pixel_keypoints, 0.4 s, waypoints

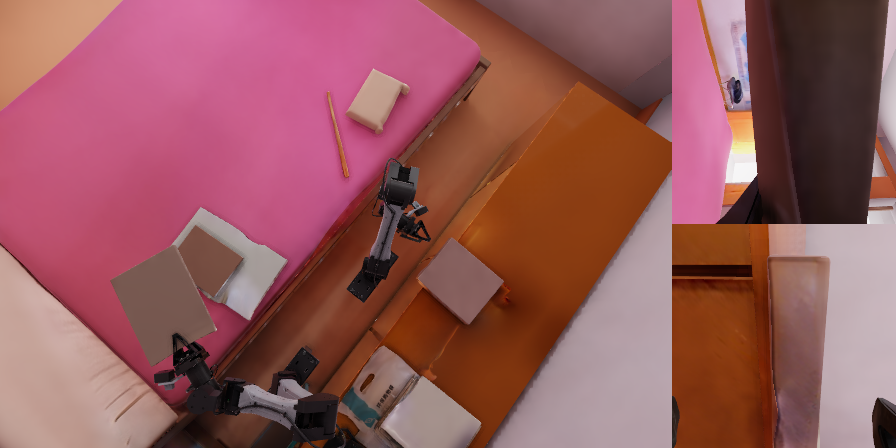R 324 54 1403, 79 62 4, 11 -7 -99, 97. L -435 315 1035, -54 -83 12, 1 -15 -99, 21. Camera 1728, 0 -19 -98

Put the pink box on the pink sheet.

R559501505580529505590526498 L365726499342670510345669490
